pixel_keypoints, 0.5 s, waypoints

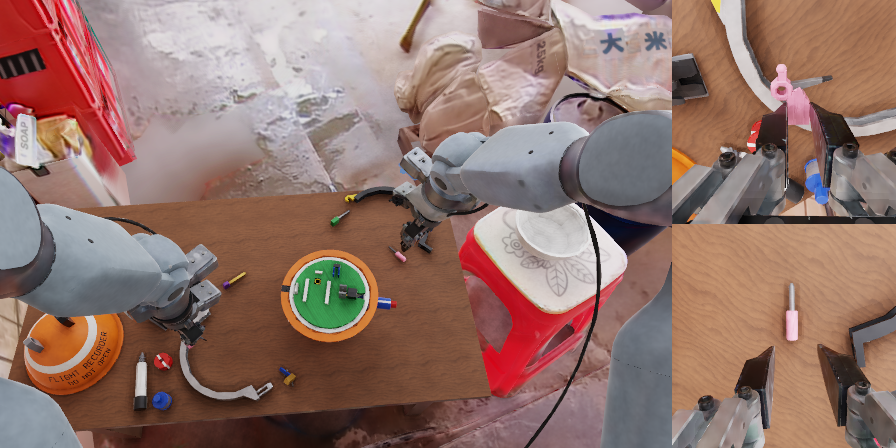R 157 44 970, -14 48 87, 73 -54 42, 30. L -278 222 866, -9 54 84, 76 58 -30, 14. Camera 1381, 0 -50 -87

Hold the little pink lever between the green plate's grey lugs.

R590490500566540501579522499 L380616536389656534384644531
